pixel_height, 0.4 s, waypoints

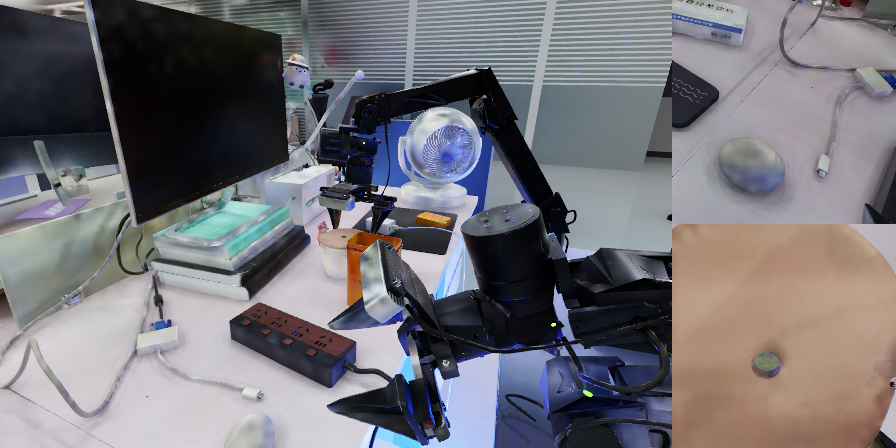R 39 295 762, -9 99 -15, -85 0 53, 86. L 5 251 299, -92 39 8, -1 -22 97, 86. Camera 377, 0 35 94, 100 0 0

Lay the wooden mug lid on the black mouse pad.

R354228085500500502501 L353354131475521513501
